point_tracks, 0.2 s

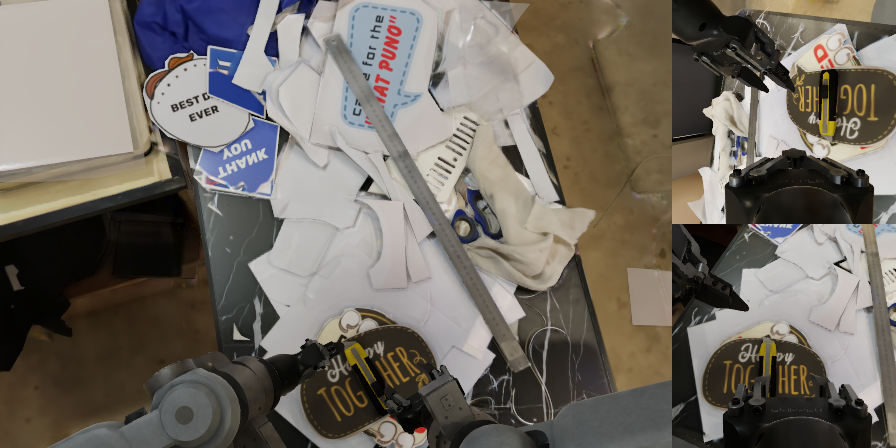R 95 214 1110, -25 -18 95, 85 -50 13, 51. L 6 170 1085, 55 -12 82, -66 54 52, 0. Camera 1245, 0 -26 -97
0: (435.5, 409.8, 0.996)
1: (382.6, 389.0, 1.105)
2: (424.8, 362.5, 1.114)
10: (287.8, 371.3, 0.986)
11: (335.6, 350.8, 1.090)
12: (345.2, 344.1, 1.080)

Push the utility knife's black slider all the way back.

0: (439.8, 406.7, 0.989)
1: (385.5, 385.5, 1.098)
2: (429.2, 358.6, 1.108)
10: (287.8, 371.3, 0.986)
11: (335.6, 350.8, 1.091)
12: (345.2, 344.1, 1.080)
